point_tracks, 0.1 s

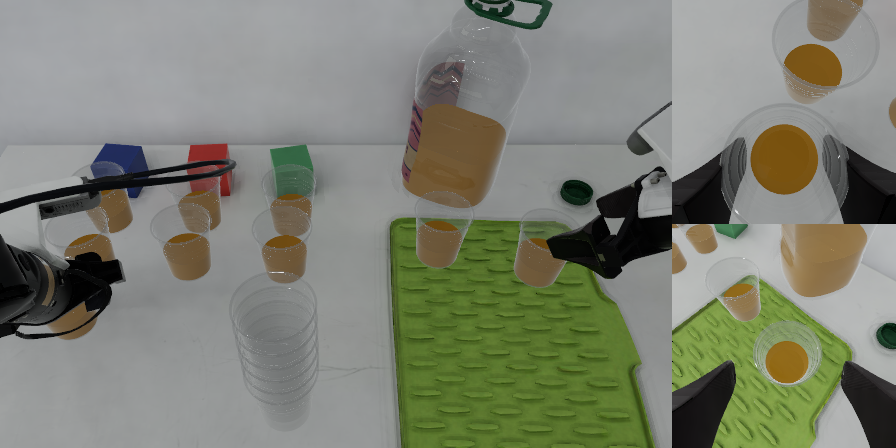R 254 3 567, -46 10 88, 76 -46 46, 82. L -283 77 580, -19 20 96, 94 -26 24, 58. Camera 511, 0 -70 -71
0: (713.5, 212.7, 0.461)
1: (558.4, 251.5, 0.543)
2: (615.0, 204.7, 0.590)
10: (21.7, 288.5, 0.465)
11: (100.8, 288.3, 0.589)
12: (21.3, 310.0, 0.570)

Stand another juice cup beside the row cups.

0: (713.5, 212.6, 0.461)
1: (558.3, 251.4, 0.543)
2: (615.1, 204.6, 0.590)
10: (21.9, 289.3, 0.463)
11: (112.4, 286.3, 0.591)
12: (6.9, 315.2, 0.565)
